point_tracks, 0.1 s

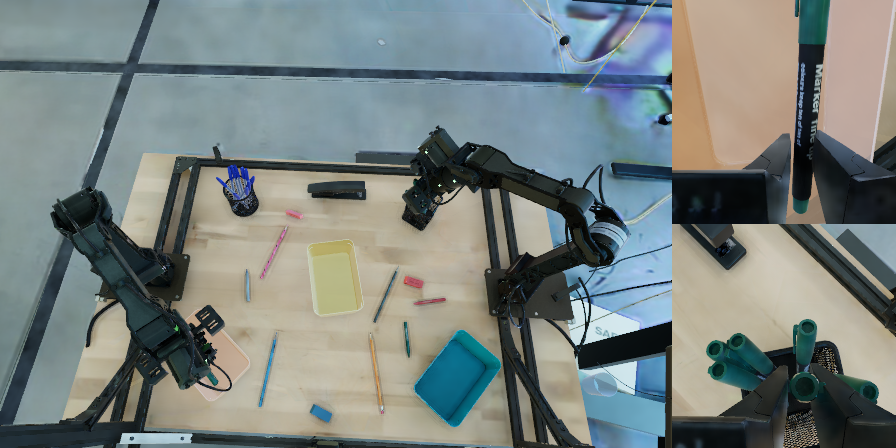R 228 -95 1027, -23 7 97, 75 -62 22, 11. L -339 289 918, -10 46 88, -71 59 -39, 11. Camera 1039, 1 -42 -91
0: (447.8, 178.9, 0.910)
1: (420.2, 190.6, 1.023)
2: (428.6, 183.6, 1.030)
10: (175.9, 338.4, 0.812)
11: (183.5, 353.9, 0.912)
12: (194.8, 344.5, 0.924)

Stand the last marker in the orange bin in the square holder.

0: (445.1, 181.0, 0.920)
1: (420.1, 191.3, 1.035)
2: (425.5, 186.7, 1.039)
10: (173.4, 337.2, 0.798)
11: (183.4, 351.4, 0.900)
12: (190.9, 345.2, 0.908)
